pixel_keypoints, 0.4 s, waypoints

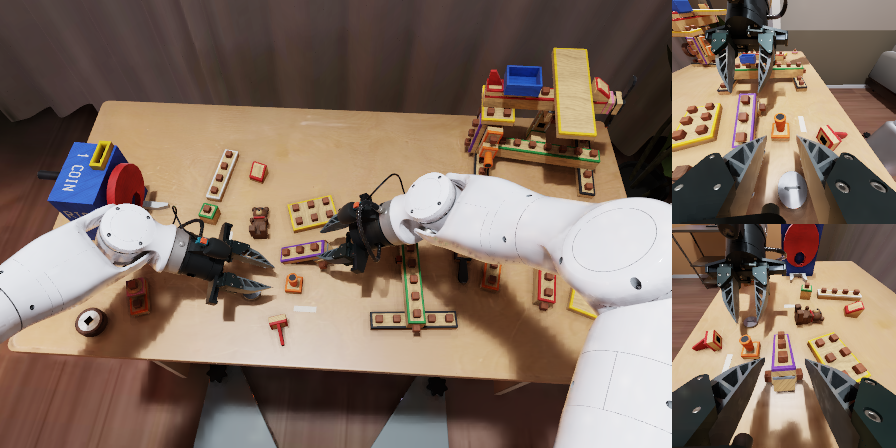R -23 36 840, -74 23 64, 13 -88 46, 49. L -129 96 831, 84 30 45, -7 89 -46, 35. Camera 829, 0 -47 -88

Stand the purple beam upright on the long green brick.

R530507521479561512481507515 L368552500429600499433555502
